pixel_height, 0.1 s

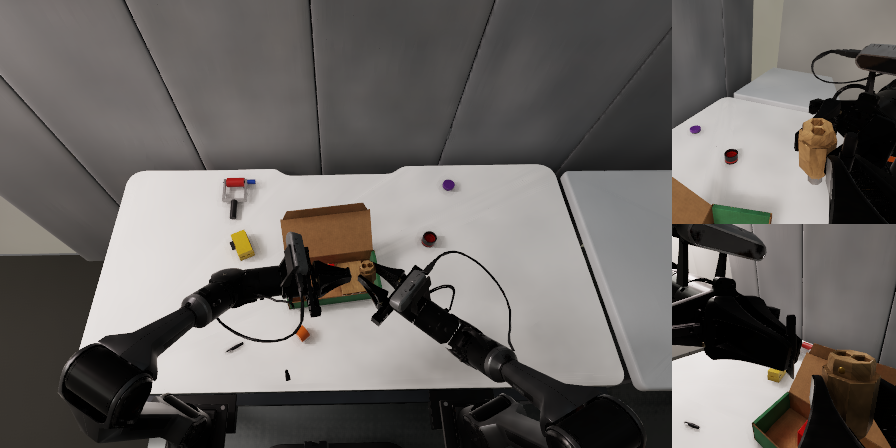R 73 756 308, -76 7 64, 65 6 76, 32. L 23 735 295, 97 15 19, 21 -15 -97, 7. Camera 1025, 1 87 49, 100 -1 0

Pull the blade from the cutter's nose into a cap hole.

R369274269500500500487 L354258336498500502493
